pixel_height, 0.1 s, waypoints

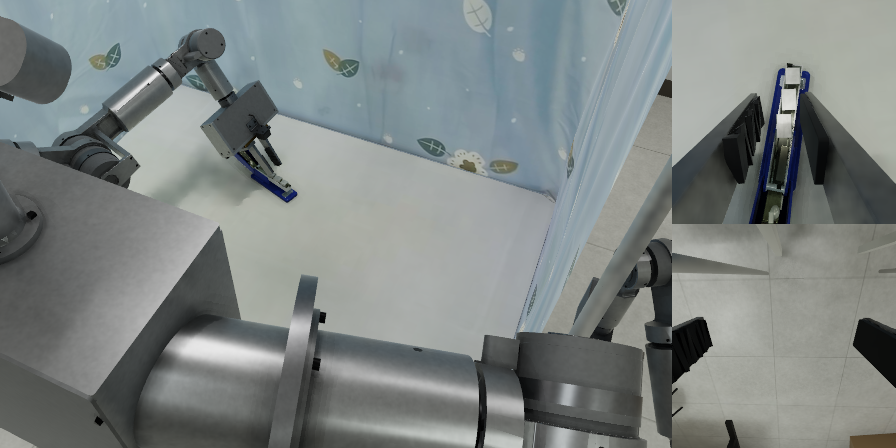R 383 959 464, 0 100 -3, 43 3 90, 96. L -141 998 995, 49 82 -30, -53 1 -85, 24. Camera 1065, 0 77 64, 100 0 0

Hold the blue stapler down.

L282162075503482489500
